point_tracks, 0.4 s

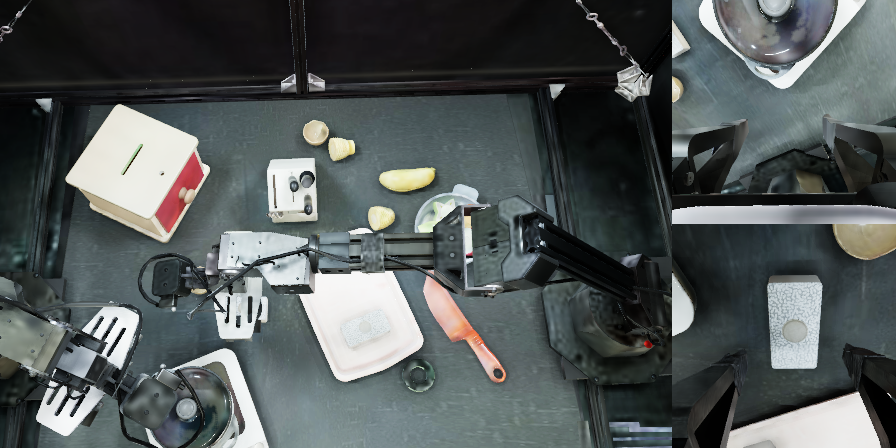R -135 121 979, -8 37 93, -1 -93 37, 62. L -290 195 835, -2 36 93, -44 84 -33, 62. Camera 1007, 1 -36 -93
0: (242.1, 281.3, 0.868)
1: (245.3, 330.9, 0.964)
2: (247.5, 277.9, 0.994)
10: (77.1, 360.8, 0.723)
11: (92.3, 405.6, 0.821)
12: (127.8, 347.0, 0.848)

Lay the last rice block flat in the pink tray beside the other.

0: (240.5, 278.8, 0.860)
1: (241.3, 329.1, 0.956)
2: (243.7, 275.4, 0.986)
10: (77.1, 360.8, 0.723)
11: (92.3, 405.6, 0.821)
12: (127.7, 347.0, 0.848)
